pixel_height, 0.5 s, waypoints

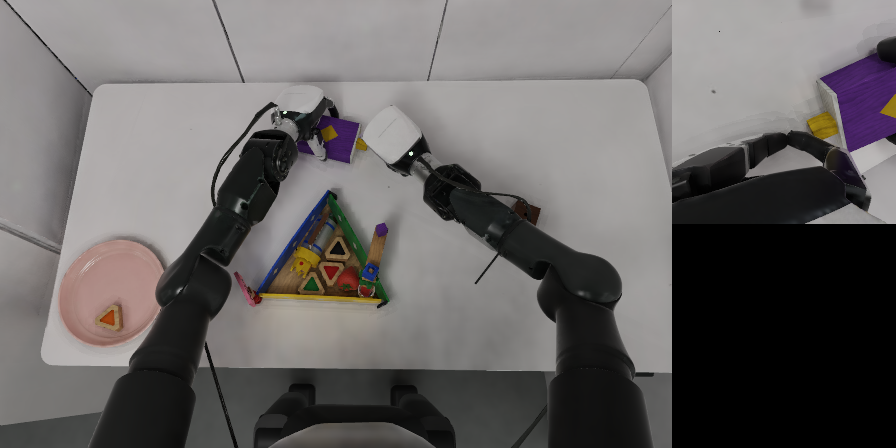R 64 834 433, 0 94 34, -78 -21 59, 0, tips -8 146 163, -6 165 164, -14 119 104, -35 126 109, -55 129 107. L -40 825 460, 32 94 -9, 27 0 96, 75, tips 4 101 177, 3 199 172, 10 120 106, 31 124 110, 49 127 105. Camera 849, -3 95 32, 100 3 0

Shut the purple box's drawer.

R386153014500499500500t500499500i500499500 L330137025500501499516t500500500i500500500
